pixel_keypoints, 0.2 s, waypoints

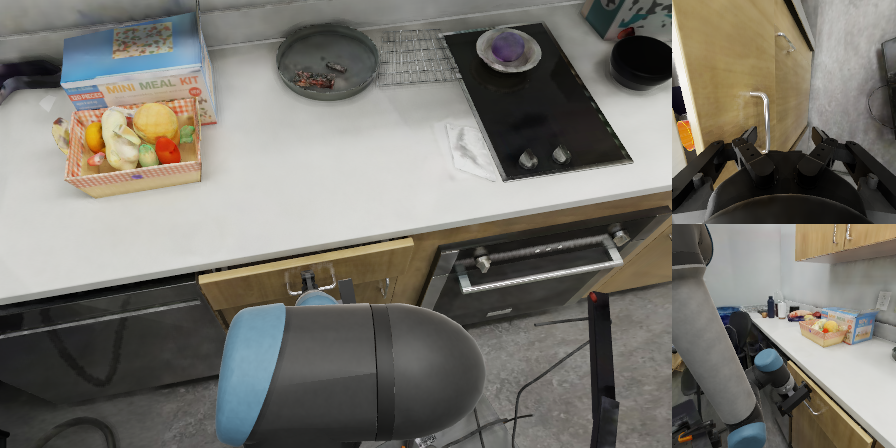R -52 172 1066, -8 9 99, 18 98 -7, 85. Camera 891, 0 -51 -86

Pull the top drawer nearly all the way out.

R477626515472584513480655513
